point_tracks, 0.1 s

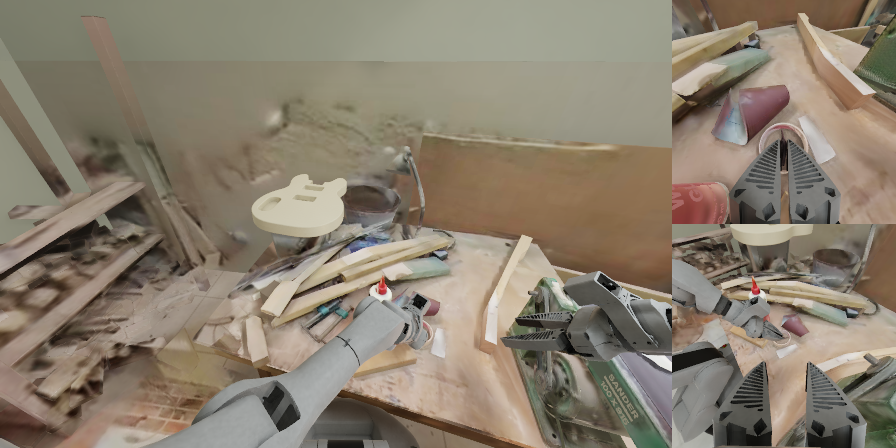R 409 243 558, -39 40 83, 78 -34 53, 71. L 263 343 790, 45 40 80, 70 40 -60, 10. Base. Camera 740, 0 -84 -55
0: (580.6, 329.1, 0.459)
1: (508.1, 343.2, 0.535)
2: (523.9, 320.4, 0.582)
10: (410.1, 328.7, 0.694)
11: (422.4, 334.0, 0.781)
12: (414.0, 327.8, 0.799)
base: (0.000, 0.000, 0.000)

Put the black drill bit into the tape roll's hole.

0: (580.5, 329.1, 0.459)
1: (507.9, 343.3, 0.534)
2: (523.9, 320.4, 0.582)
10: (411.5, 329.2, 0.692)
11: (426.4, 336.3, 0.773)
12: (413.6, 327.1, 0.801)
